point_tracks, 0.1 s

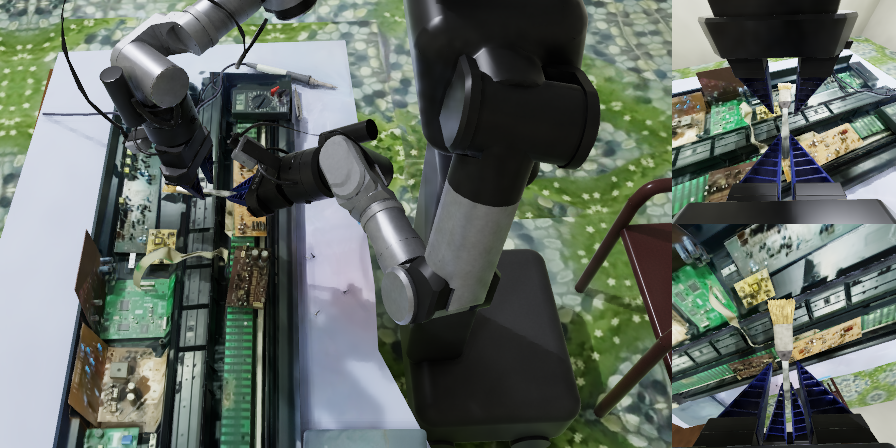R -240 -66 1275, 8 58 81, 30 -79 54, 36. L -189 -53 1270, -81 11 57, 27 -79 54, 12. Camera 1183, 0 -57 -82
0: (188.0, 143.6, 1.178)
1: (198.5, 199.9, 1.260)
2: (210.9, 176.3, 1.290)
10: (282.7, 185.1, 1.201)
11: (235.1, 187.8, 1.279)
12: (228.8, 201.5, 1.261)

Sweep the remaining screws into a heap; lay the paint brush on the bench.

0: (186.3, 126.0, 1.156)
1: (197.0, 184.6, 1.238)
2: (209.0, 160.3, 1.269)
10: (282.6, 185.0, 1.201)
11: (233.9, 190.3, 1.275)
12: (230.0, 198.8, 1.264)
